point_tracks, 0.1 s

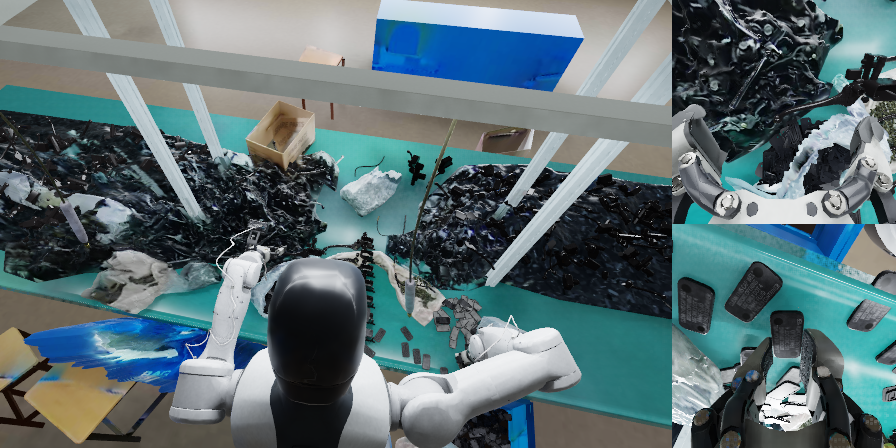R 469 508 1271, -1 56 83, -99 11 -8, 26. L -254 77 1319, 17 -32 93, 98 19 -12, 120. Camera 1362, 1 -56 -83
0: (475.2, 354.5, 1.171)
1: (470.0, 361.7, 1.273)
2: (458.0, 363.5, 1.269)
10: (257.0, 257.0, 1.207)
11: (286.8, 247.8, 1.311)
12: (251.7, 240.7, 1.328)

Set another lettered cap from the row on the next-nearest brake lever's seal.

0: (471.5, 353.9, 1.170)
1: (465.3, 361.8, 1.270)
2: (456.0, 362.5, 1.269)
